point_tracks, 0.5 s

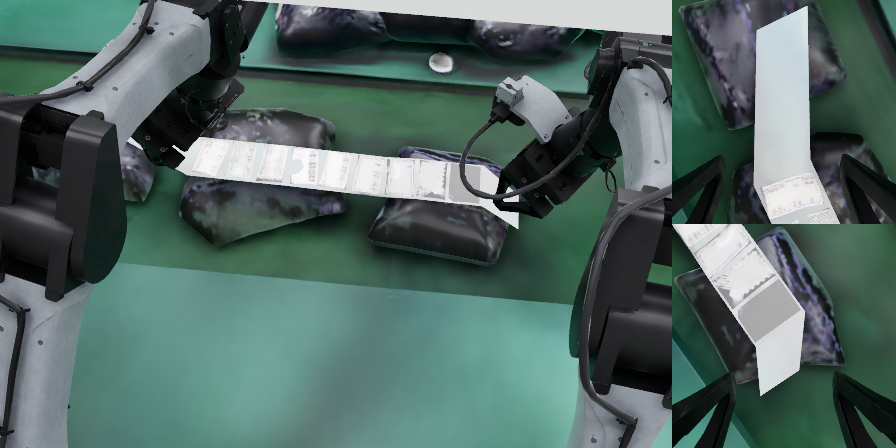R 213 -48 907, -37 30 88, 67 -57 48, 75. L -190 -112 952, -36 29 89, 52 -73 45, 88. Camera 828, 0 -52 -85
0: (590.3, 140.8, 0.802)
1: (498.5, 205.4, 0.885)
2: (544.7, 160.0, 0.930)
10: (198.1, 86.5, 0.846)
11: (204.7, 101.6, 0.977)
12: (149.8, 162.2, 0.928)

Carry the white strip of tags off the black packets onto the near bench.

0: (571.0, 152.7, 0.823)
1: (485.3, 212.3, 0.907)
2: (525.9, 172.7, 0.948)
10: (192.6, 97.6, 0.864)
11: (197.4, 114.8, 0.993)
12: (147.7, 167.8, 0.948)
